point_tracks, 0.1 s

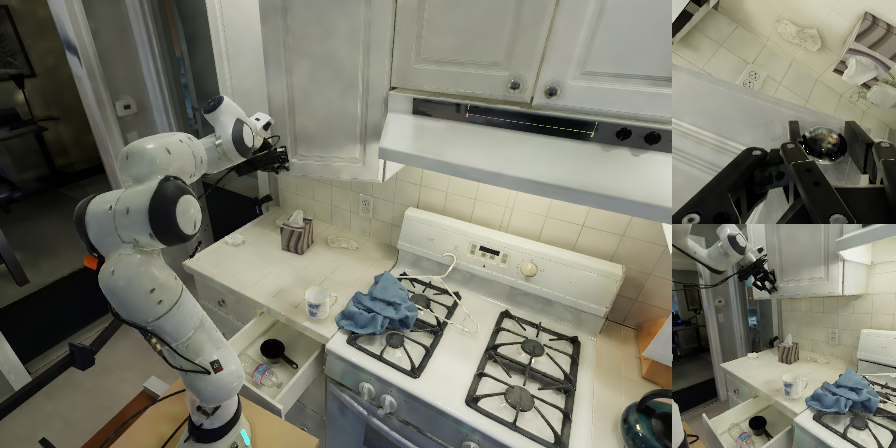R -185 -187 1243, 39 35 85, -91 26 32, 34. Camera 980, 0 -86 -52
0: (261.4, 150.2, 1.142)
1: (288.4, 166.4, 1.235)
2: (274.7, 171.2, 1.252)

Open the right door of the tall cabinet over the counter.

0: (260.9, 158.7, 1.097)
1: (284.0, 175.5, 1.198)
2: (278.7, 177.6, 1.204)
